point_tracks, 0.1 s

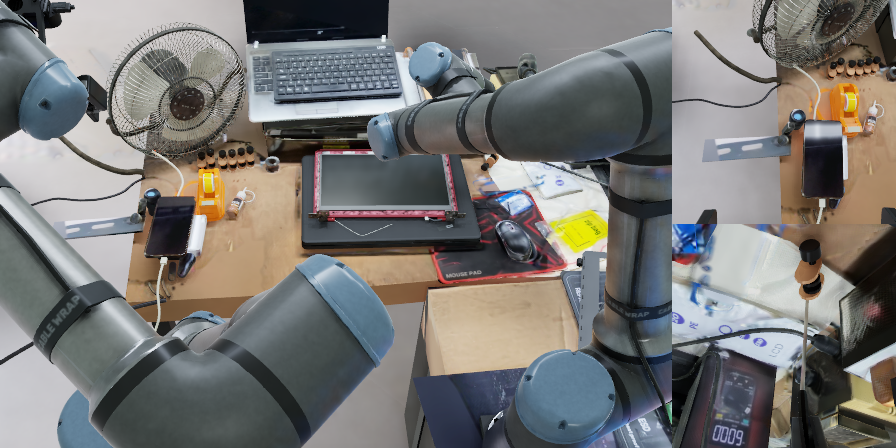R 346 -228 1378, 61 15 78, -62 -53 58, 7. L -389 -153 954, -1 23 97, 100 -5 3, 88. Camera 1032, 0 -66 -75
0: (477.3, 96.9, 1.285)
1: (507.8, 117.0, 1.370)
2: (498.1, 111.4, 1.386)
10: (29.0, 80.8, 0.838)
11: (103.1, 115.9, 0.956)
12: (27.4, 119.4, 0.953)

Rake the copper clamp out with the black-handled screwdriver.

0: (481.7, 77.4, 1.250)
1: (511.0, 99.2, 1.338)
2: (503.5, 94.9, 1.350)
